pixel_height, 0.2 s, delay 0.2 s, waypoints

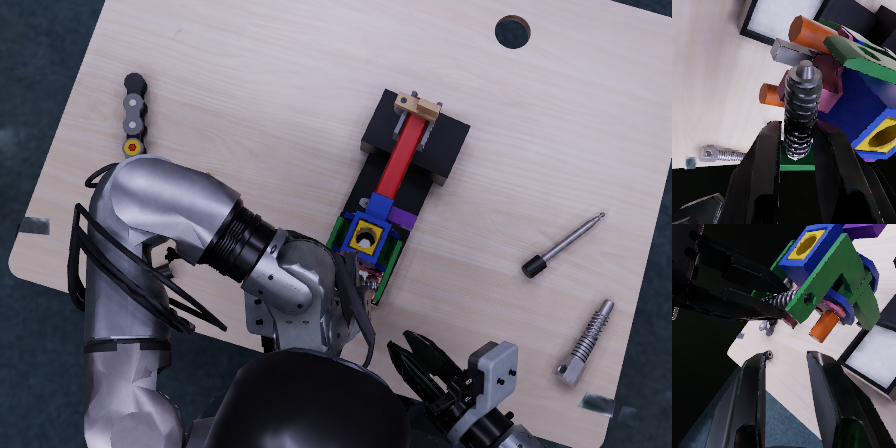R 70 869 21, -65 23 72, 66 64 39, 21. L 20 874 80, 25 92 31, -6 -31 95, 15. Camera 1082, 0 99 17, 100 0 0

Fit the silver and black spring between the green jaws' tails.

R403346213500500500501 L360287210500515499485
